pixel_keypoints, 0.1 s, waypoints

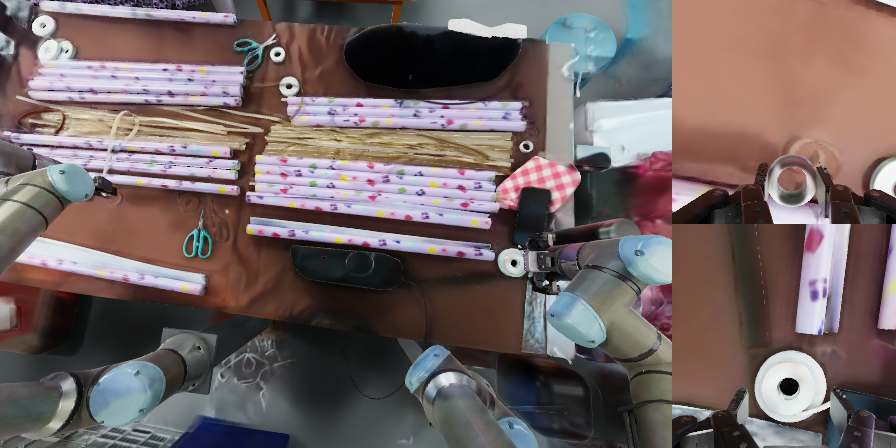R 488 102 721, 4 15 99, 2 -99 15, 69. L -681 -95 826, 5 15 99, -100 8 4, 40. Camera 820, -5 -15 -99

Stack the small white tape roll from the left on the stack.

R723558493690583495687535494 L229432495267451494273451497
